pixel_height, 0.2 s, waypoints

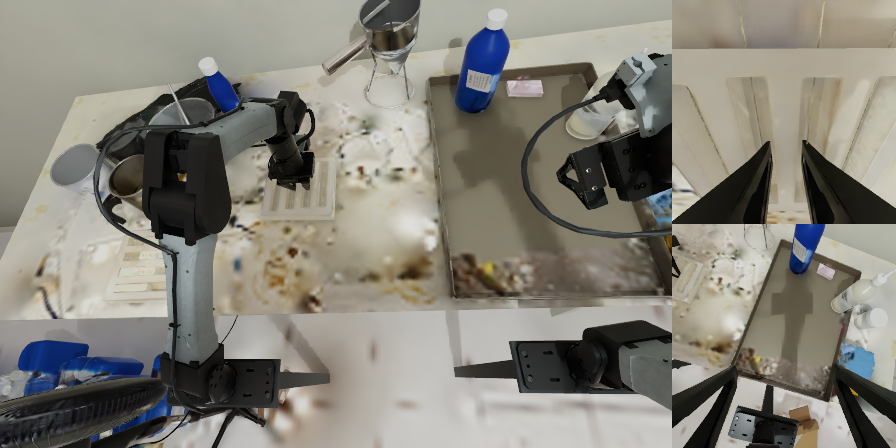R 283 381 245, -7 84 53, 95 -10 29, 98. L -191 674 432, 0 100 -2, 100 0 -4, 32. Camera 695, -14 90 42, 99 15 0

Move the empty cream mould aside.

R583173302512491491500 L292175081501502500501
